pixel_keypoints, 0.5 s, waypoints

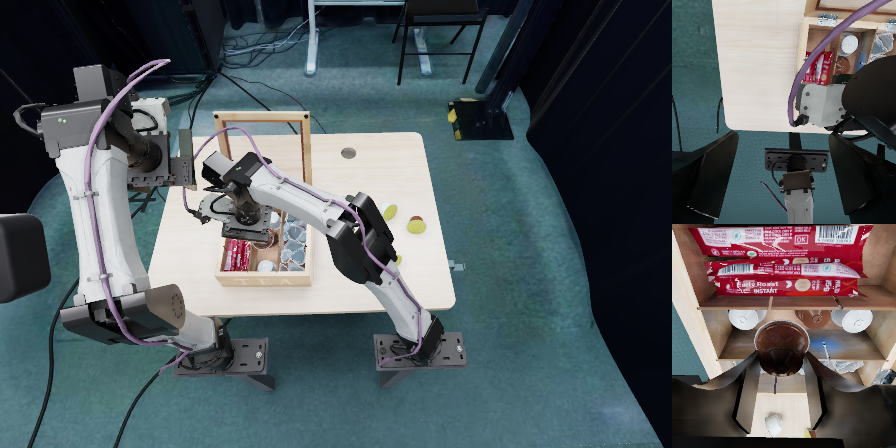R -181 27 853, -24 48 84, 1 -87 50, 42. L -322 -76 677, -3 3 100, 100 -6 3, 87. Camera 866, 0 -50 -87

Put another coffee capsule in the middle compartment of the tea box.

R434488522429539521431509516 L302425500
